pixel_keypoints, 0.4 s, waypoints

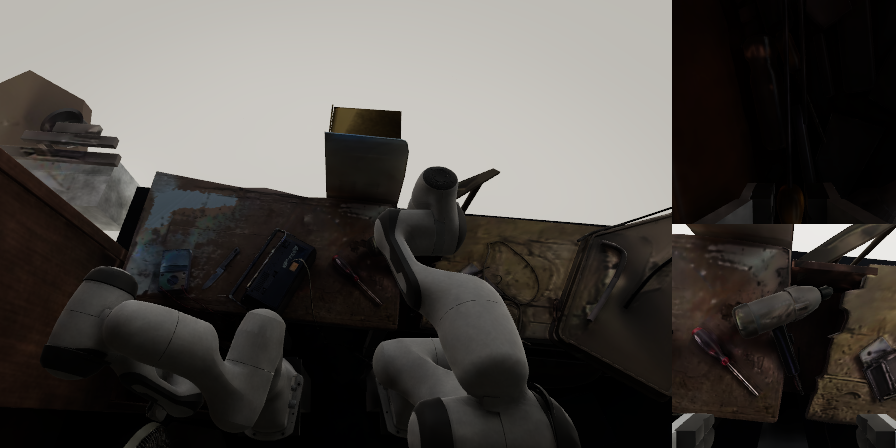R 211 34 1032, 1 46 89, 100 0 -1, 78. L -510 538 1247, -1 62 78, 27 -75 60, 16. Camera 1247, 0 -45 -89

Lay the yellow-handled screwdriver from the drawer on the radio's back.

L330733507346739508339761503
